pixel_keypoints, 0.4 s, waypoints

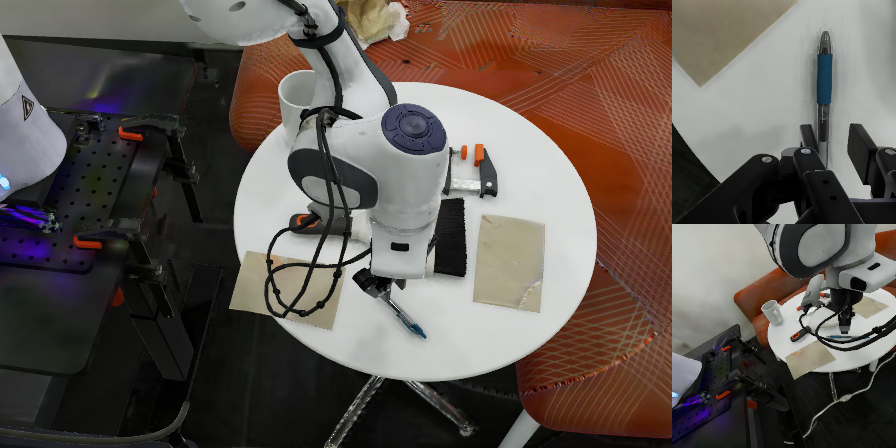R 82 92 993, 0 56 83, 79 -50 35, 28. Camera 931, 0 -57 -82

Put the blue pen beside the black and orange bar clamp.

R562556544543631539568603540
